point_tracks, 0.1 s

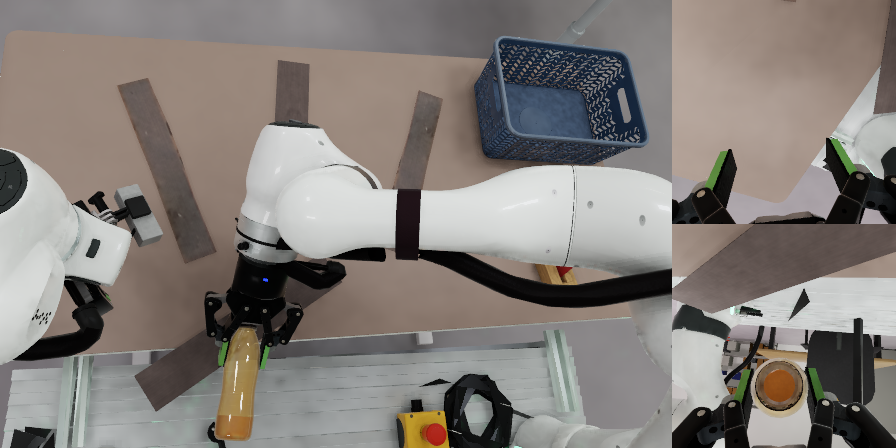R -136 195 728, -25 93 28, 94 17 28, 52. L -357 73 708, -21 32 93, 58 80 -15, 87. Camera 857, 20 -31 -93
0: (259.7, 284.2, 0.694)
1: (217.7, 355.1, 0.718)
2: (266.8, 359.8, 0.738)
10: (58.6, 253.3, 0.597)
11: (104.0, 306.6, 0.700)
12: (66.0, 244.9, 0.716)

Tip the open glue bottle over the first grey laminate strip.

0: (260.5, 291.9, 0.664)
1: (232.4, 353.8, 0.718)
2: (254.7, 355.5, 0.728)
10: (58.7, 253.3, 0.597)
11: (104.2, 306.7, 0.700)
12: (66.2, 245.0, 0.716)
